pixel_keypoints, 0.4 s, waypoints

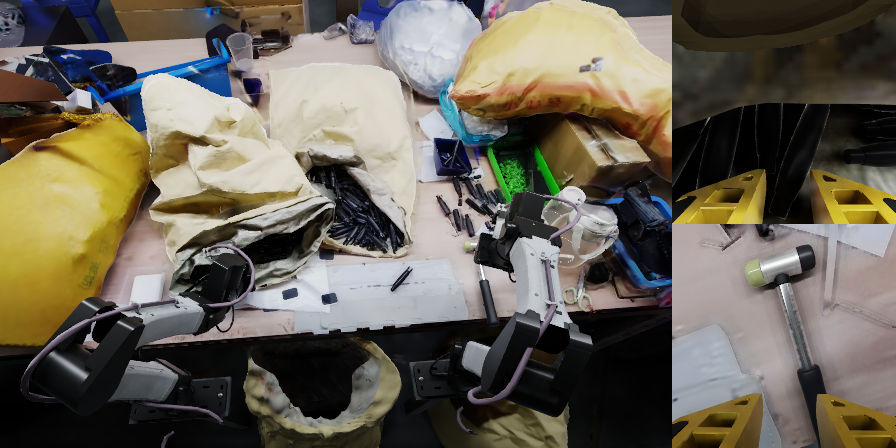R 362 80 888, 9 23 97, 96 23 -15, 26. L -247 119 974, 1 -26 96, 96 -26 -8, 21. Camera 922, 0 -52 -85

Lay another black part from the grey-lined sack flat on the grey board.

R671538500645547500661553501 L392600501408569502401572501
